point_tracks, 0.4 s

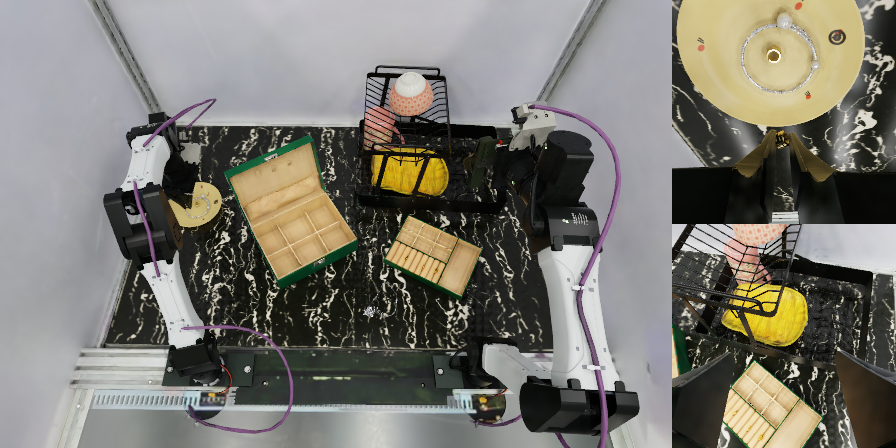R 298 -127 770, -19 -65 74, 98 -15 11, 84. L -396 -56 1053, 1 39 92, 99 14 -7, 10. Camera 951, -1 -50 -86
0: (521.9, 195.1, 0.681)
1: (463.8, 162.3, 0.764)
2: (513.7, 155.1, 0.776)
10: (169.6, 180.9, 0.943)
11: (192.9, 203.8, 1.052)
12: (181.9, 202.1, 1.054)

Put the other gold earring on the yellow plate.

0: (521.9, 195.1, 0.681)
1: (463.9, 162.2, 0.764)
2: (513.8, 155.0, 0.776)
10: (174.6, 183.5, 0.985)
11: (196.3, 203.8, 1.095)
12: (189.5, 202.8, 1.097)
